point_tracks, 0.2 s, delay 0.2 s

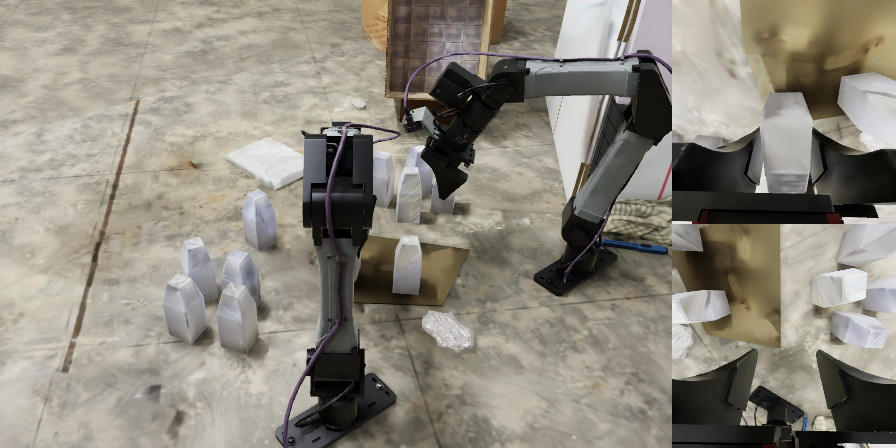R 222 -87 1266, -46 63 63, 23 -60 77, 78. L 19 47 1208, 11 64 76, 97 11 -23, 49. Camera 836, 0 -81 -59
0: (479.8, 139.7, 1.190)
1: (441.9, 194.8, 1.228)
2: (446.6, 168.7, 1.304)
10: (339.2, 207.9, 1.117)
11: (362.6, 250.3, 1.200)
12: (328.5, 246.1, 1.216)

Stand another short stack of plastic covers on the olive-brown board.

0: (493.9, 122.7, 1.238)
1: (451.1, 172.3, 1.269)
2: (454.4, 149.0, 1.347)
10: (350.1, 212.0, 1.118)
11: (361.1, 249.5, 1.212)
12: (348.3, 247.8, 1.217)
